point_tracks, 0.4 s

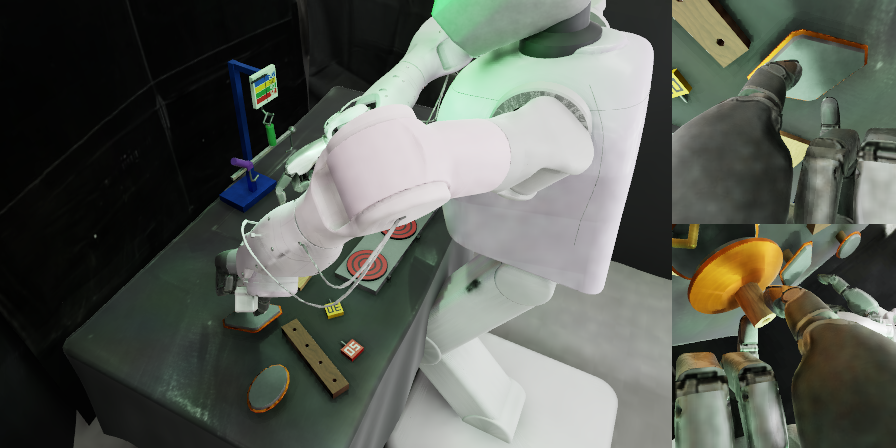R -84 -29 1116, -16 98 14, 95 19 -23, 17, tips -42 -83 196, -40 -108 195, -24 -79 95, -4 -82 90, 15 -87 80. L -168 156 993, -17 83 53, -70 -48 53, 32, tips -47 76 196, -45 117 196, -25 78 98, -4 80 93, 15 85 83. Camera 870, -2 -73 -68
0: (305.7, 155.2, 1.099)
1: (289.0, 208.9, 1.120)
2: (305.0, 212.2, 1.111)
3: (-0.042, -0.083, 0.196)
4: (-0.040, -0.108, 0.195)
5: (-0.024, -0.079, 0.095)
6: (-0.004, -0.082, 0.090)
7: (0.015, -0.087, 0.080)
10: (253.7, 255.2, 0.929)
11: (240.2, 297.7, 1.007)
12: (256.9, 313.0, 0.979)
13: (-0.047, 0.076, 0.196)
14: (-0.045, 0.117, 0.196)
15: (-0.025, 0.078, 0.098)
16: (-0.004, 0.080, 0.093)
17: (0.015, 0.085, 0.083)

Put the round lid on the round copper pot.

0: (306.2, 158.0, 1.103)
1: (293.3, 212.3, 1.122)
2: (301.9, 214.0, 1.117)
10: (253.6, 255.4, 0.929)
11: (240.0, 297.6, 1.007)
12: (257.1, 313.3, 0.979)
